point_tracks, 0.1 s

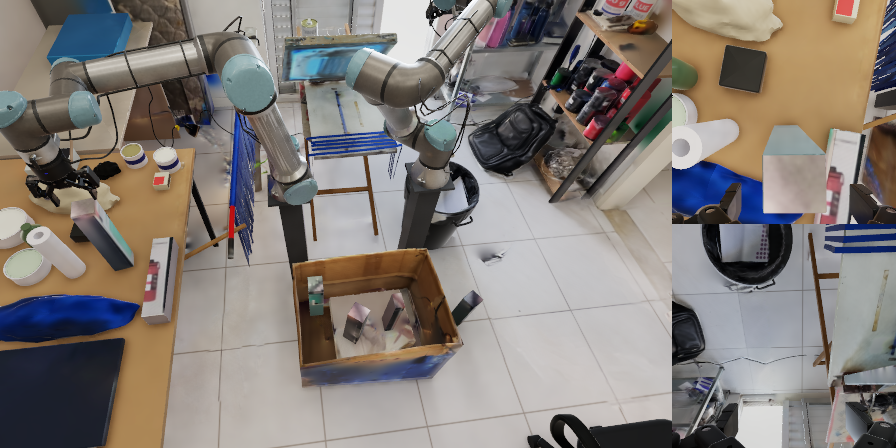R 395 -745 1442, -4 16 99, -100 8 -5, 88. L -695 -63 1044, -6 58 81, 95 -21 22, 87. Camera 1119, 0 -61 -79
0: (453.0, 0.2, 1.323)
1: (456.3, 22.9, 1.445)
2: (427.9, 24.4, 1.439)
10: (53.7, 169.7, 0.946)
11: (99.2, 196.6, 1.055)
12: (55.5, 204.6, 1.032)

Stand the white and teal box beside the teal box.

10: (58.3, 175.7, 0.961)
11: (102.7, 201.6, 1.071)
12: (59.6, 209.6, 1.047)
